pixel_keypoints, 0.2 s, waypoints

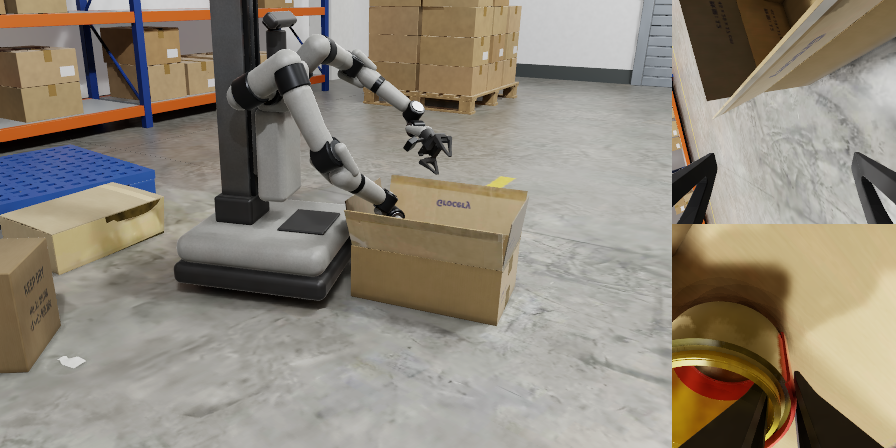R 202 146 2002, -1 93 36, 95 -10 30, 16. L 361 -207 2116, 35 81 -48, -35 59 73, 89. Base. Camera 877, 0 -94 -34

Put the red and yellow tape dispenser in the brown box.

R564514501552568499575563505 L591370500597426502614392498 B500500500
